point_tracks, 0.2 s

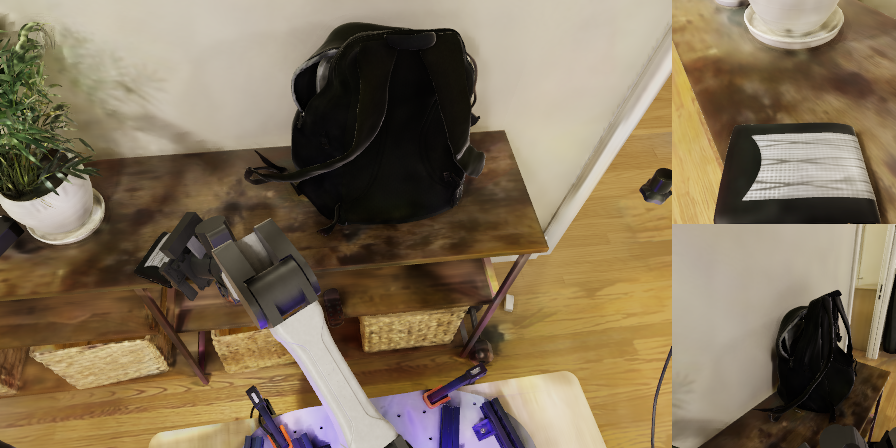R -312 101 1107, -81 -3 59, 41 -76 51, 70. Camera 999, 1 -54 -84
0: (225.8, 277.3, 1.036)
1: (174.5, 289.8, 1.084)
2: (198.1, 255.3, 1.130)

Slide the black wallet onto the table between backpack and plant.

0: (208.0, 279.1, 1.031)
1: (159.9, 279.0, 1.091)
2: (191.2, 249.0, 1.131)
